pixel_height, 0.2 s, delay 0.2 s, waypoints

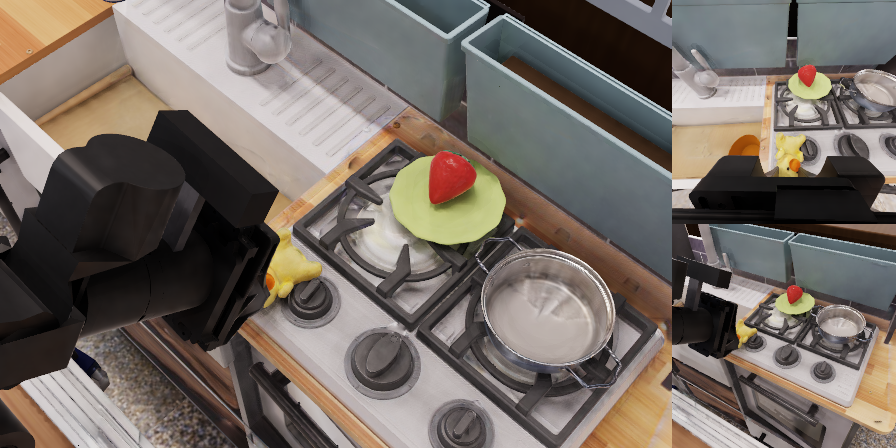R -72 581 324, 58 61 55, 69 0 -72, 23. Camera 598, 0 83 56, 100 0 0

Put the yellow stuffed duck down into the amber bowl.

R250265049501500499477
